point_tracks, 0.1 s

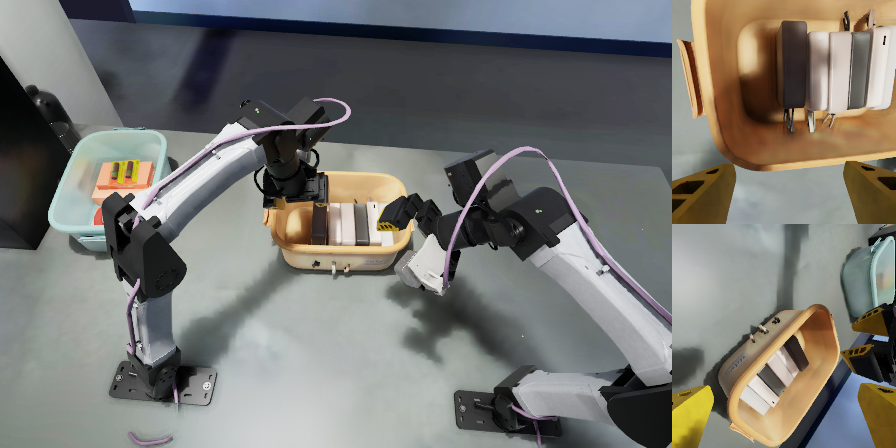R 109 38 695, -67 25 69, -62 -71 -35, 94. L -71 -43 817, 13 41 90, 99 -7 -11, 70. Camera 863, 3 -57 -82
0: (462.2, 229.4, 0.612)
1: (418.0, 268.6, 0.715)
2: (380.4, 222.9, 0.676)
10: (286.4, 171.0, 0.708)
11: (322.8, 201.0, 0.812)
12: (279.0, 204.4, 0.821)

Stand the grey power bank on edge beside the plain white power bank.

done
